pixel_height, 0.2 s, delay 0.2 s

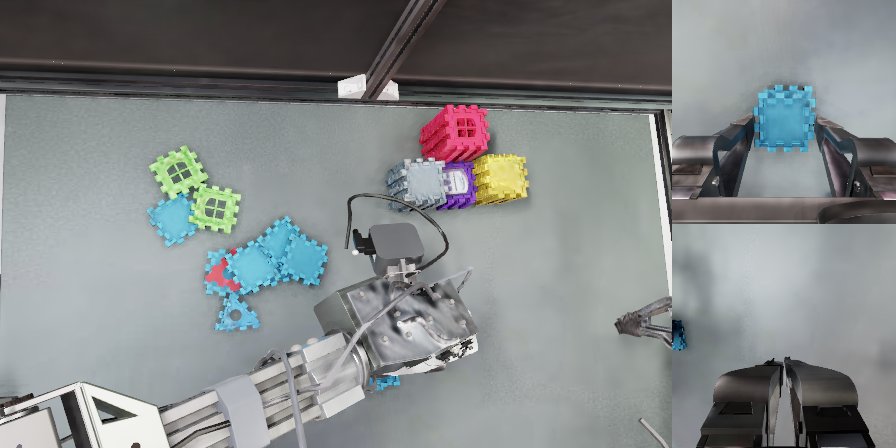R 448 608 10, -43 90 6, 90 43 7, 0. L 186 669 -24, 2 98 -19, -99 0 -11, 49. Camera 713, 20 96 17, 98 -20 0

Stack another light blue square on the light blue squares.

R626325105 L374360032500500500493
